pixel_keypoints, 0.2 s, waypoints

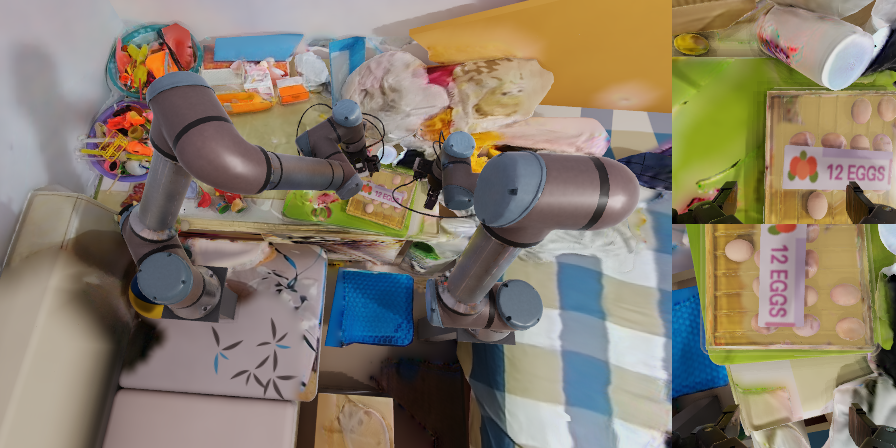R 315 -96 1253, -1 36 93, 34 -88 34, 87. L 77 -174 1267, 16 40 90, 94 21 -26, 87. Camera 1295, 1 -34 -94

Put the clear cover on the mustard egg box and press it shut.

R604432497589480496598435498 L519393499539428498506419500
